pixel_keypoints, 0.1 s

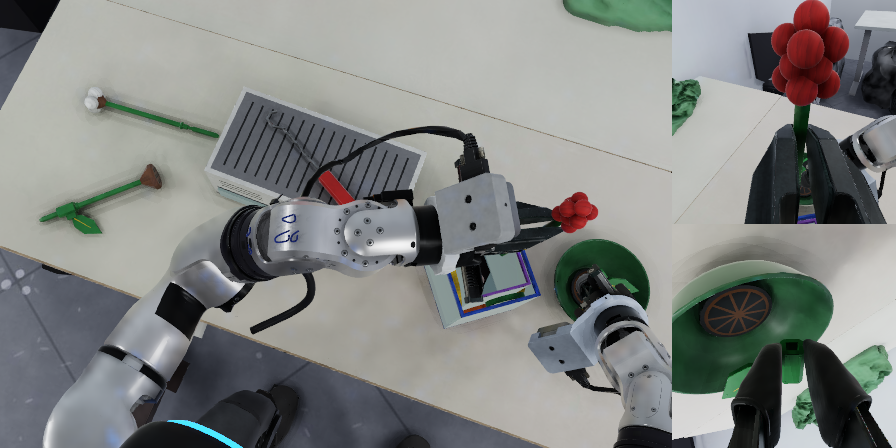R 306 74 766, 8 -32 94, -62 -76 -21, 13. L 181 0 536, 98 -8 16, 12 97 -21, 7. Camera 827, 0 -26 -96

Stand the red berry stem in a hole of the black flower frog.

R778664521750602516742585520 L578535538710534540705501537
